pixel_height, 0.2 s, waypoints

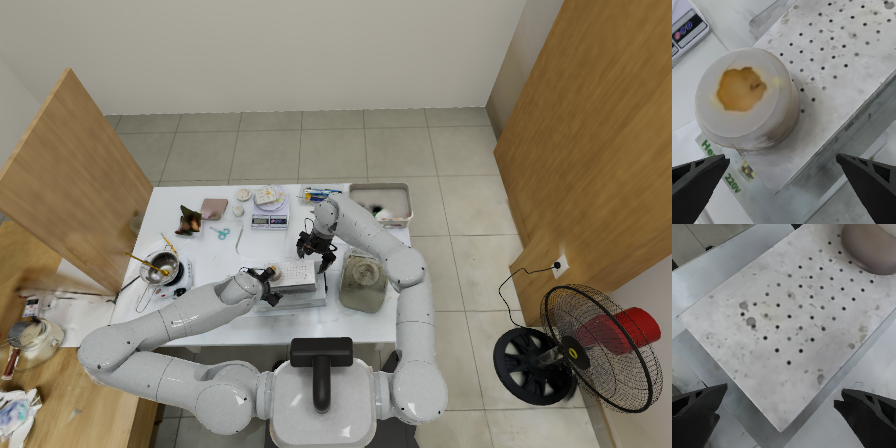R -112 1157 588, -34 90 -28, -76 -9 64, 78. L -253 1155 504, 12 88 47, 75 23 -62, 78. Camera 1293, -2 84 54, 100 2 0

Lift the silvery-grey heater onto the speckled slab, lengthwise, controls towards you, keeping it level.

R310267121500500500499 L271287121499500501501
